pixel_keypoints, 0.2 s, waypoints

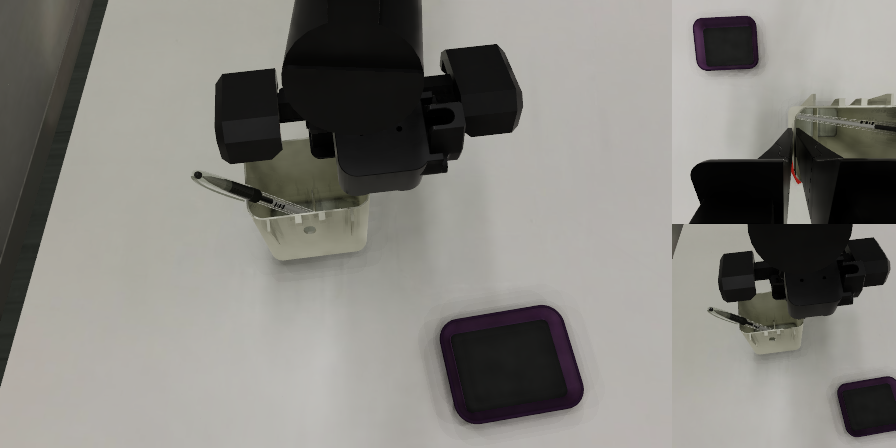R 22 -36 439, 5 59 80, -99 11 -2, 1. Camera 529, -3 -36 -93

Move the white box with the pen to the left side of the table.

R621225489627417497607431493
